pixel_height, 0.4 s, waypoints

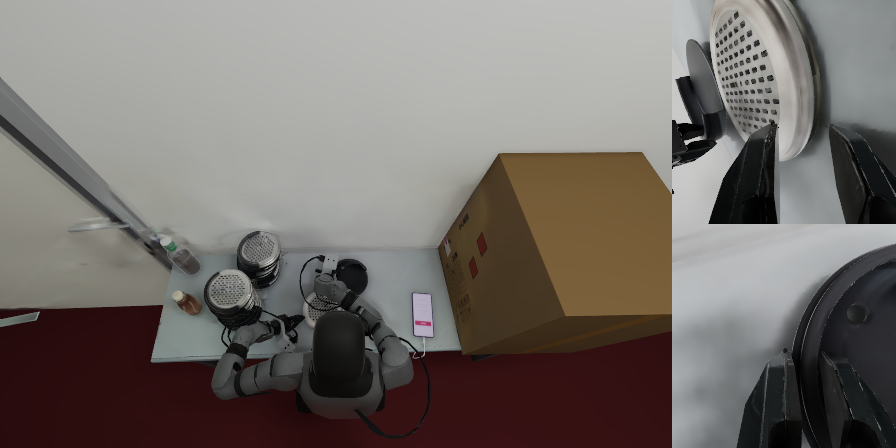R -4 1154 448, 15 78 61, 97 -1 -23, 14. L -115 1163 266, 69 62 36, -55 78 -30, 26. Camera 1197, 1 87 50, 100 -1 0

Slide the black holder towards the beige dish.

R332273029500500500486 L300320034500500500501
